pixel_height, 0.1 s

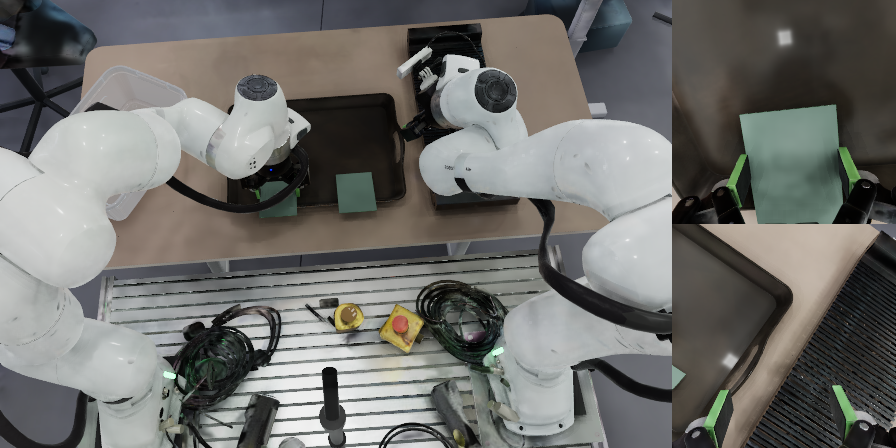R 162 1064 728, -21 86 46, 76 -15 64, 87. L -149 1174 604, 0 100 -8, 100 0 6, 80. Camera 1327, -2 91 41, 100 2 0

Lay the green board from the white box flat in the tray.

R415123259490510499500 L281182160506500501460
